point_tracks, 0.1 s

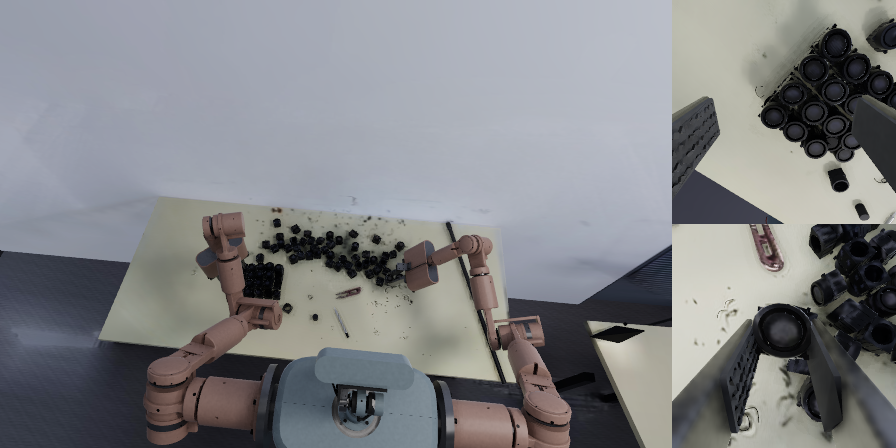R 199 195 1418, -61 41 68, 0 -86 52, 28. L -354 164 1356, -3 49 87, 79 -53 32, 82. Camera 1396, 1 -51 -86
0: (417.2, 267.5, 1.337)
1: (392.5, 285.2, 1.406)
2: (391.6, 272.7, 1.431)
10: (224.4, 257.7, 1.251)
11: (244.8, 263.9, 1.372)
12: (218.6, 280.8, 1.339)

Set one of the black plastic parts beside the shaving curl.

0: (398.4, 270.1, 1.331)
1: (374.0, 284.5, 1.407)
2: (374.5, 274.7, 1.426)
10: (224.3, 257.7, 1.251)
11: (244.8, 263.9, 1.372)
12: (218.6, 280.8, 1.339)
